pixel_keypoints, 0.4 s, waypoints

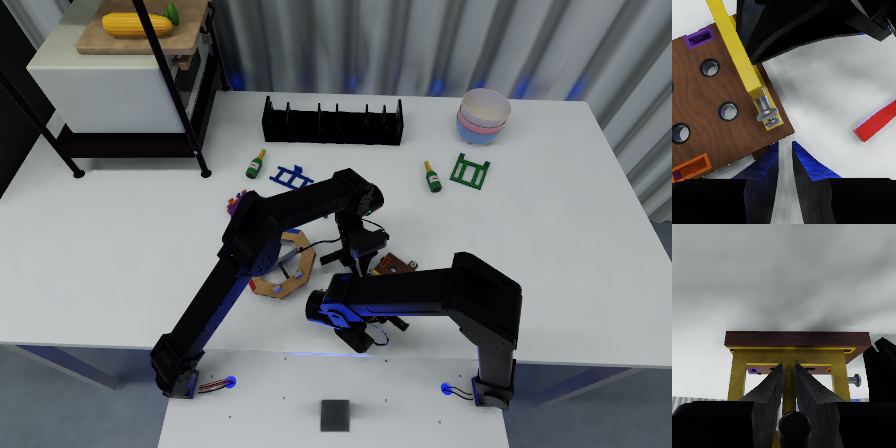R 110 158 879, 45 -5 89, -76 -55 35, 10. L 58 121 931, 19 86 46, -91 33 -24, 10. Camera 853, 1 -56 -83

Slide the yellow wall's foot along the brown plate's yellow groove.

R524618505548603507541595503 L515511500
